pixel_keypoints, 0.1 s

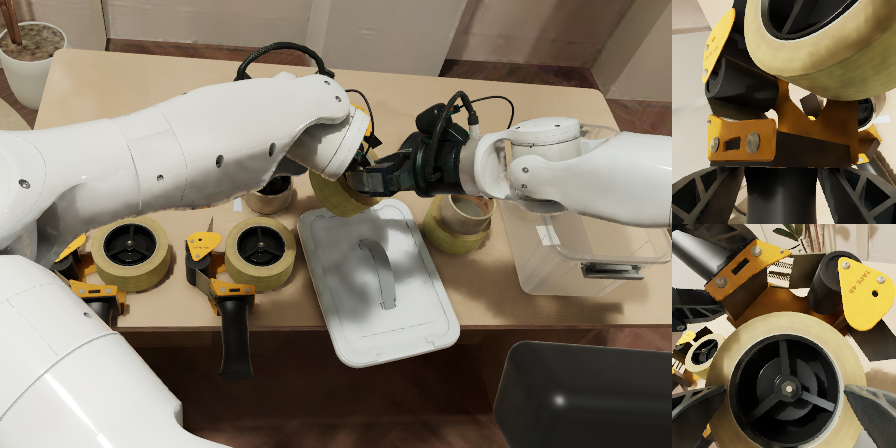R 42 -77 844, -80 -3 60, 57 -34 75, 85. L -59 -144 837, -13 -17 98, -48 87 9, 44. Camera 853, 17 -56 -81

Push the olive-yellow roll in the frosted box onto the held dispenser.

R603419502507438503545409499 L465345499455354497463335502
